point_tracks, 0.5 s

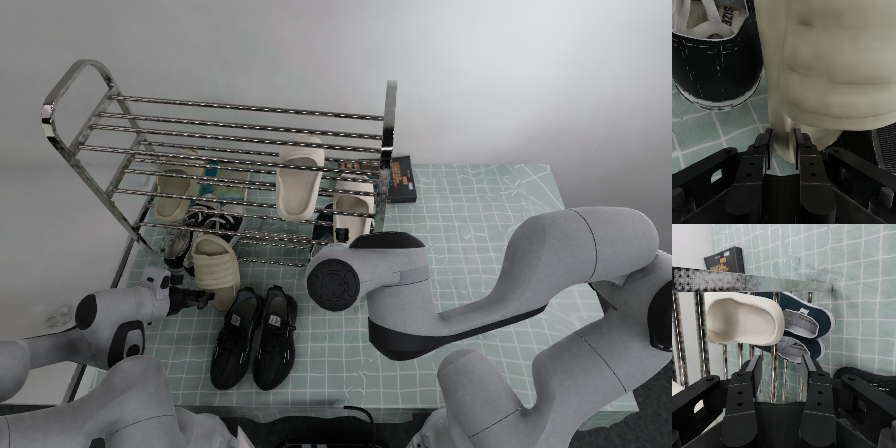R 13 73 833, 5 -2 100, -4 100 2, 36. L -364 199 1094, 45 6 89, 88 17 -45, 18. Camera 1091, -1 -55 -83
0: (339.9, 265.4, 0.713)
1: (342.8, 245.3, 0.832)
2: (341.7, 271.6, 0.833)
10: (169.6, 300.6, 0.987)
11: (210.3, 297.3, 1.085)
12: (200.3, 293.8, 1.103)

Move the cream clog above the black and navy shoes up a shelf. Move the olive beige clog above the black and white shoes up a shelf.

0: (347.6, 266.2, 0.751)
1: (348.6, 247.7, 0.871)
2: (347.5, 272.9, 0.871)
10: (163.9, 300.9, 0.967)
11: (203.4, 296.6, 1.070)
12: (198.1, 294.7, 1.079)
